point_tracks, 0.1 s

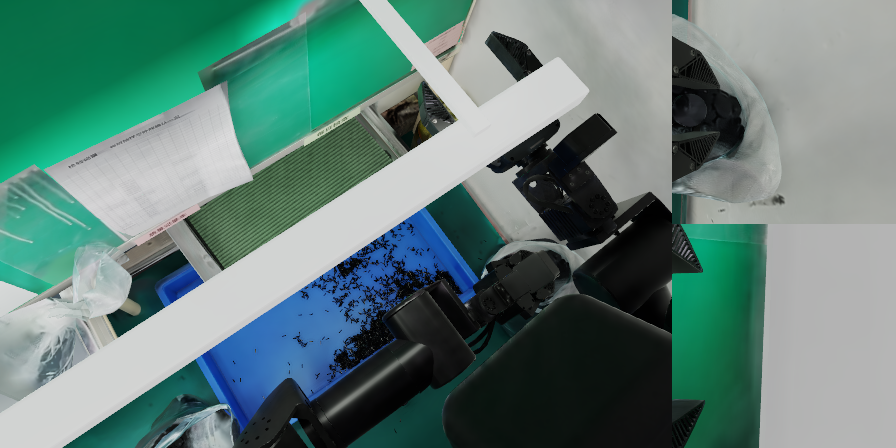R 136 -210 701, -60 -79 11, 80 -59 13, 103. L 363 83 1033, 67 -23 71, 55 80 -25, 40. Camera 1214, 0 -30 -95
0: (509.7, 127.9, 0.688)
1: (407.9, 79.6, 0.692)
2: (485.8, 24.5, 0.709)
10: (507.6, 291.2, 0.948)
11: (548.8, 283.8, 1.025)
12: (527.5, 256.4, 1.040)

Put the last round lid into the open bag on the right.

0: (509.7, 127.8, 0.688)
1: (407.9, 79.7, 0.692)
2: (485.8, 24.5, 0.709)
10: (507.2, 291.1, 0.944)
11: (548.8, 283.8, 1.021)
12: (527.1, 255.9, 1.036)
